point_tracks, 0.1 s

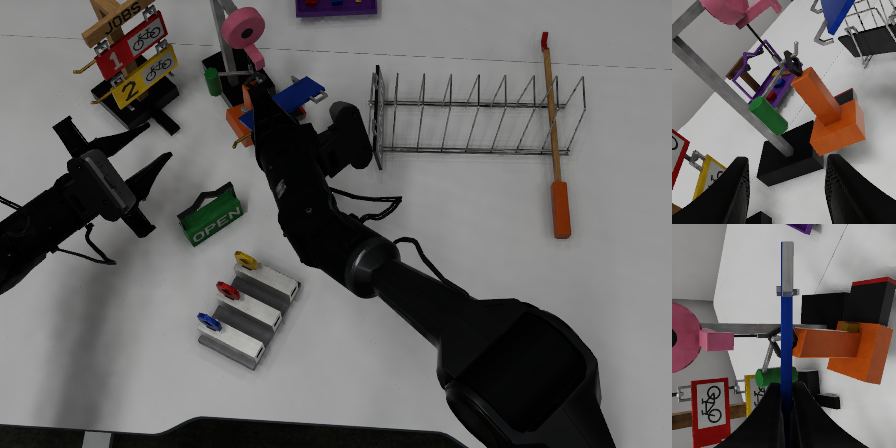R -76 -127 882, -26 -60 76, 29 70 65, 5. L -227 -96 899, 63 -61 48, 53 79 32, 38. Camera 954, 0 -40 -92
0: (294.0, 173.0, 0.791)
1: (269.0, 110.3, 0.874)
2: (276.2, 126.8, 0.890)
10: (72.3, 203.9, 0.841)
11: (164.8, 164.6, 0.908)
12: (136.1, 125.7, 0.890)

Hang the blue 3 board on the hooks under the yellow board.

0: (291.3, 173.6, 0.796)
1: (269.5, 113.4, 0.882)
2: (275.0, 126.7, 0.894)
10: (101.8, 208.2, 0.829)
11: (188.9, 164.4, 0.900)
12: (165.8, 128.2, 0.874)
